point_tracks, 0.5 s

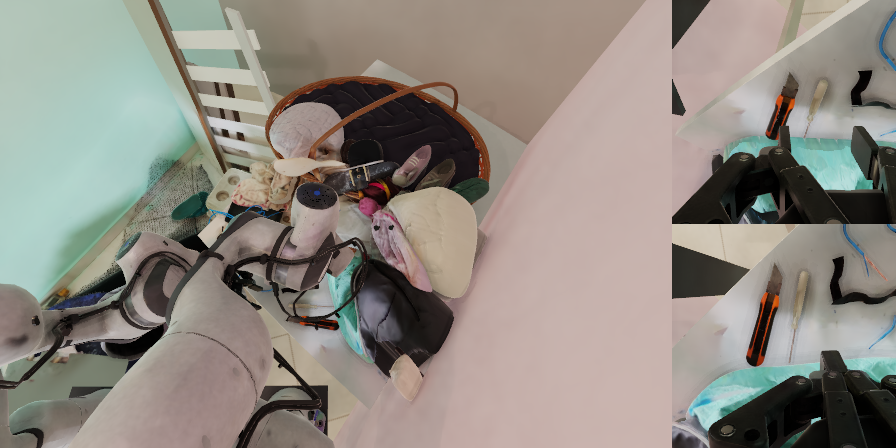R -68 135 799, -11 55 83, -13 -84 53, 0. L -211 198 833, 54 47 70, -6 -81 59, 49. Camera 975, 0 -44 -90
0: (311.3, 255.1, 0.699)
1: (309.7, 280.4, 0.793)
2: (309.0, 273.0, 0.804)
10: (221.4, 283.0, 0.750)
11: (258.2, 286.3, 0.854)
12: (256.0, 310.5, 0.813)

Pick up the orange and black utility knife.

0: (315.1, 284.1, 0.747)
1: (313.1, 305.1, 0.841)
2: (313.9, 298.0, 0.852)
10: (256.2, 306.9, 0.777)
11: (291.9, 304.2, 0.874)
12: (287.9, 329.4, 0.844)
